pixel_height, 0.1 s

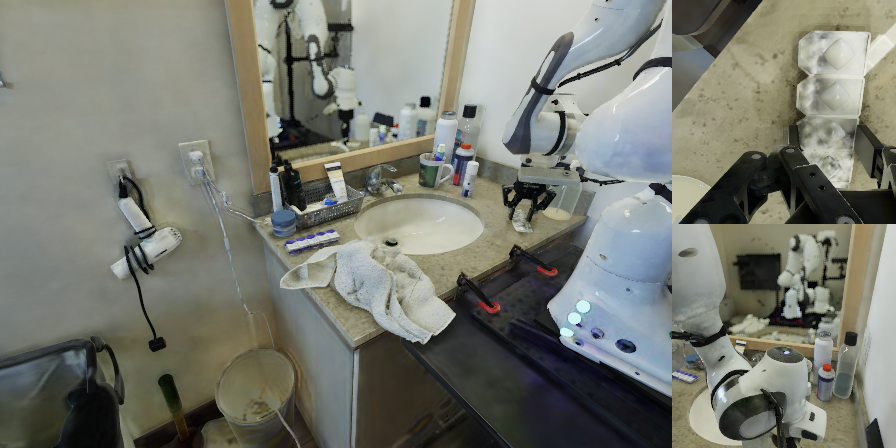R 550 480 853, 1 100 0, -96 1 27, 45. Camera 498, 0 51 86, 100 0 0

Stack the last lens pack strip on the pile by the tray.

R520216020500500500460
